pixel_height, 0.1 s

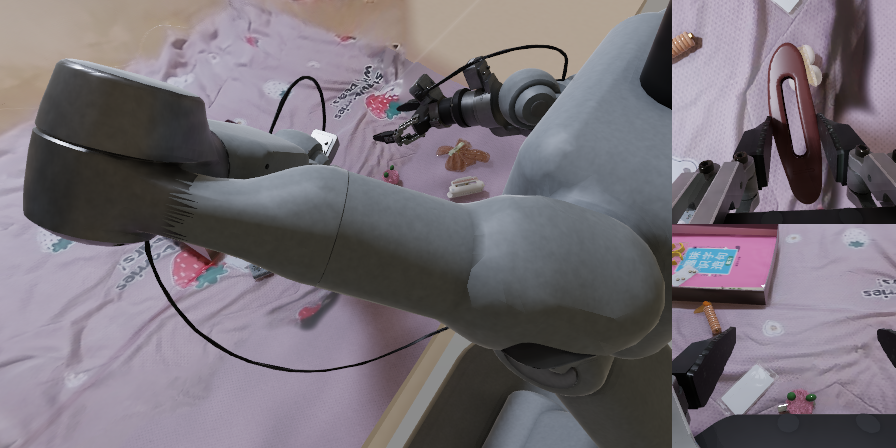R 102 696 798, -71 57 42, 51 -1 86, 100. L -5 774 581, 17 94 29, 88 -2 -47, 33. Camera 858, 0 79 61, 100 0 0

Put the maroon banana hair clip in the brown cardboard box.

L295219088501489501487
